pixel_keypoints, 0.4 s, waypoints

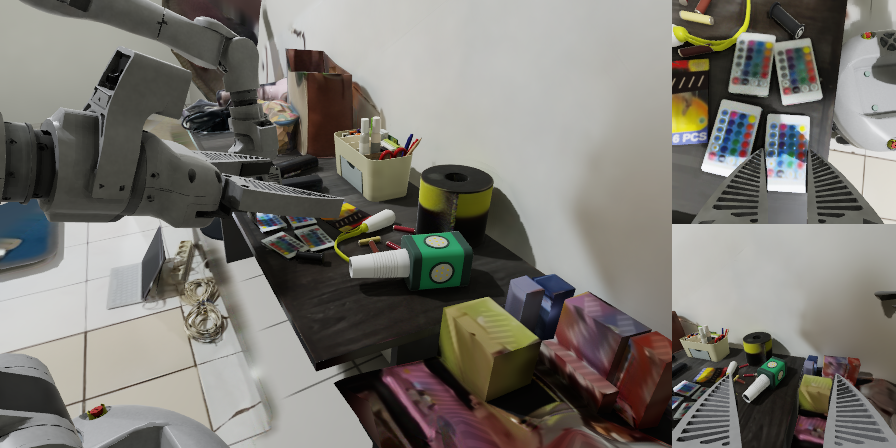R -44 -42 517, 72 1 70, 64 39 -66, 119. L -159 -25 1072, 13 95 30, -83 26 -49, 50. Camera 514, 0 -88 -48

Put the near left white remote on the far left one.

L421398496418482498442472494
